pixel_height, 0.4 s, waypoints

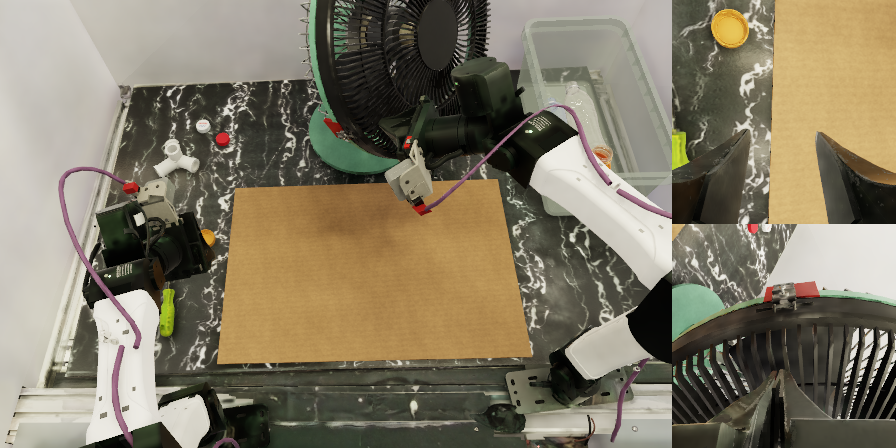R 45 642 542, -85 45 27, -41 -89 20, 0. L -282 805 412, 14 69 71, 97 -24 4, 44. Camera 942, -4 86 50, 100 5 0

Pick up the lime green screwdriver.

L156289078462490523501
